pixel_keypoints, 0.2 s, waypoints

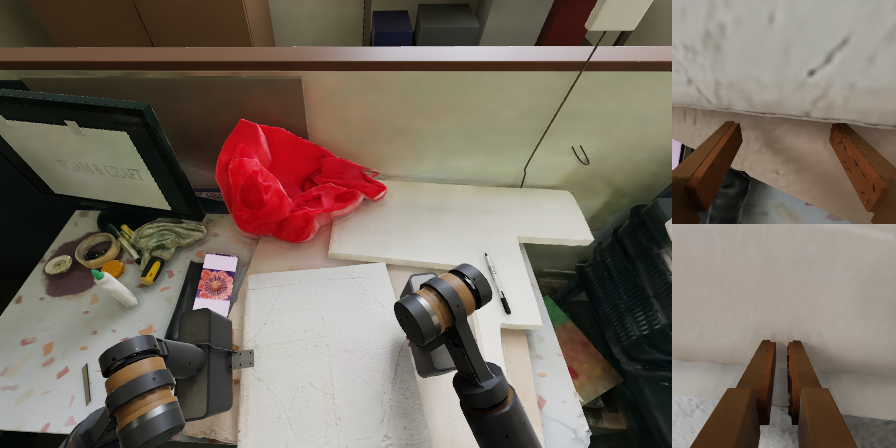R 143 217 599, -3 53 85, 13 85 -52, 6. L -185 253 575, 9 43 90, 15 89 -44, 48. Base. Camera 646, -3 -61 -79

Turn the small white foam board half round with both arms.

R591647500572665497575681502 L371705502402738504402682500 B500500503
